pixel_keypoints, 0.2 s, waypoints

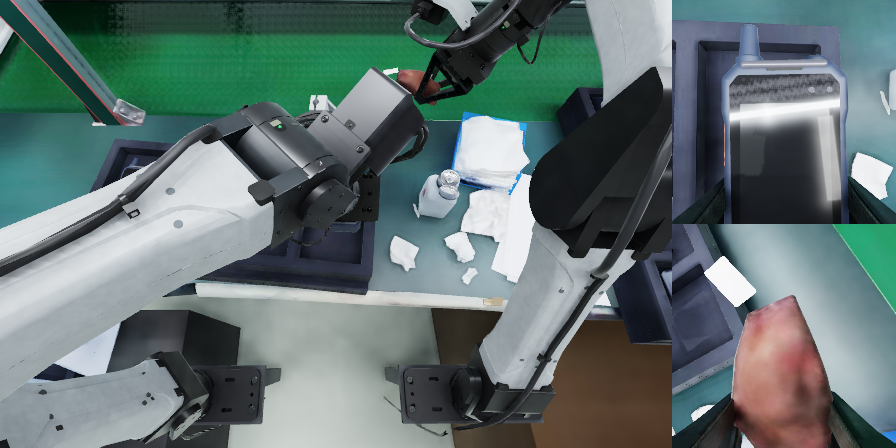R 138 -202 467, -50 29 81, 51 -66 55, 42. L 9 -43 446, 12 -8 99, 99 5 -12, 54. Camera 546, 1 -40 -92

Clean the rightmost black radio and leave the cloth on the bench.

R651201552591307585592294529 L496481616510477597489474579
